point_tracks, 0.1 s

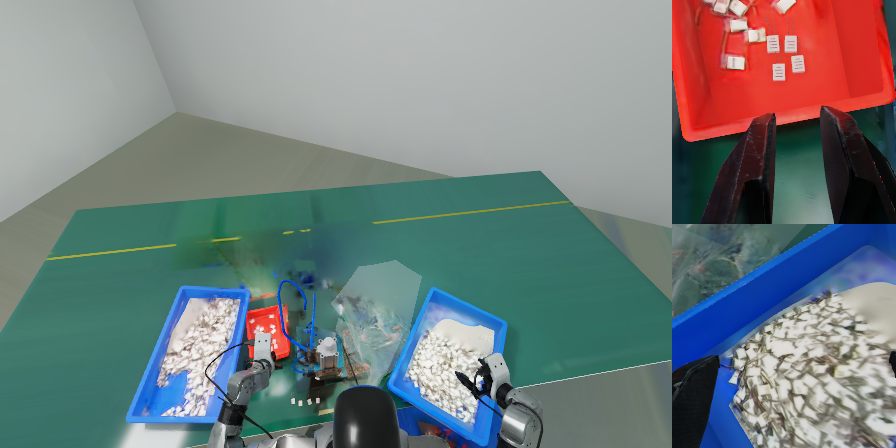R 382 411 837, -37 -14 92, 92 -21 34, 82. L -218 428 955, -5 9 99, 100 -6 6, 18. Camera 1094, 2 -67 -74
0: (507.6, 395.6, 0.726)
1: (455.6, 374.1, 0.819)
2: (482.8, 360.8, 0.854)
10: (261.8, 369.7, 0.835)
11: (275.1, 354.4, 0.956)
12: (263.3, 355.4, 0.954)

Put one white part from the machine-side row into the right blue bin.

0: (513.9, 397.1, 0.721)
1: (460.8, 375.0, 0.814)
2: (488.1, 361.5, 0.848)
10: (263.2, 375.8, 0.823)
11: (276.2, 358.9, 0.944)
12: (264.6, 359.9, 0.942)
